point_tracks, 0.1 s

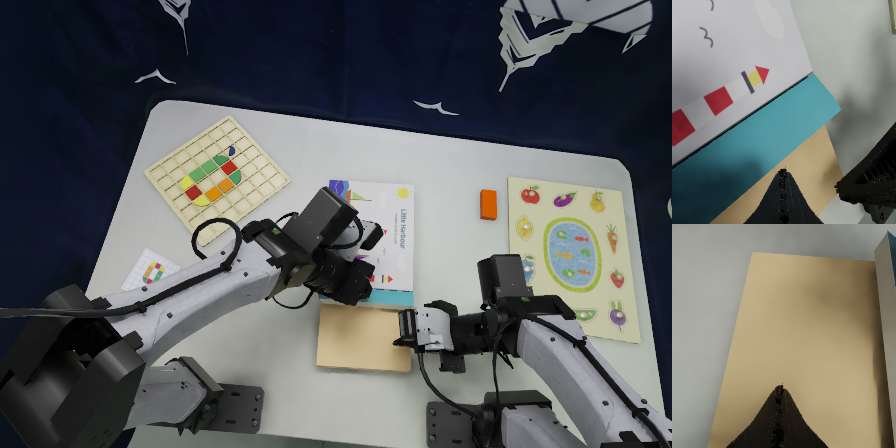R 105 191 718, -79 26 55, -3 -92 40, 0. L 48 108 723, 59 38 71, 71 18 -68, 0. Camera 793, 1 -41 -91
0: (473.3, 333.6, 0.652)
1: (401.9, 349.4, 0.714)
2: (400.8, 336.7, 0.722)
10: (320.0, 267.8, 0.638)
11: (370.8, 292.5, 0.716)
12: (361.4, 289.1, 0.730)

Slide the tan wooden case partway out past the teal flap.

0: (473.8, 334.0, 0.652)
1: (402.4, 350.0, 0.714)
2: (401.4, 337.2, 0.722)
10: (318.6, 268.8, 0.639)
11: (368.9, 293.6, 0.718)
12: (359.5, 290.2, 0.732)
